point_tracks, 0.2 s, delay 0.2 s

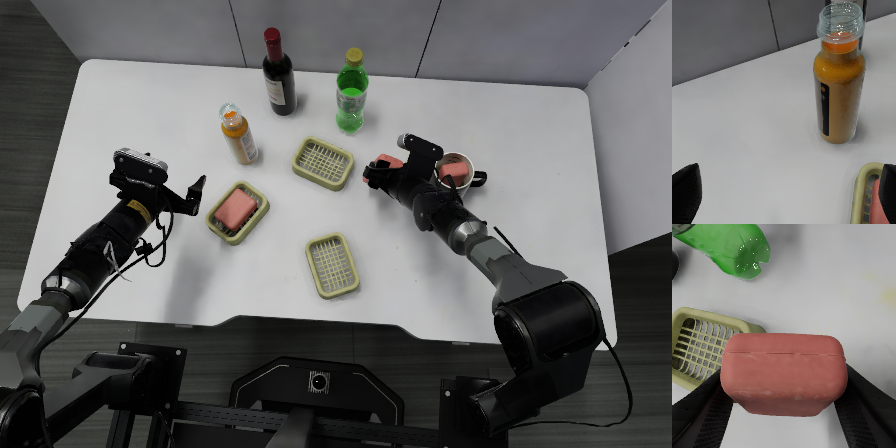R 99 -103 895, -28 -38 88, 89 25 39, 55. L -290 -94 807, 18 -60 78, 92 37 8, 98. Camera 921, 1 -30 -95
0: (411.9, 191.0, 0.789)
1: (369.9, 166.3, 0.880)
2: (401.9, 177.6, 0.909)
10: (138.5, 209.8, 0.713)
11: (204.8, 183.9, 0.811)
12: (141.7, 158.5, 0.802)

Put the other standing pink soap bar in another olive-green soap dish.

0: (405.8, 180.5, 0.780)
1: (367.0, 158.6, 0.875)
2: (388.3, 177.8, 0.902)
10: (138.6, 209.9, 0.713)
11: (205.2, 184.1, 0.811)
12: (141.6, 158.5, 0.802)
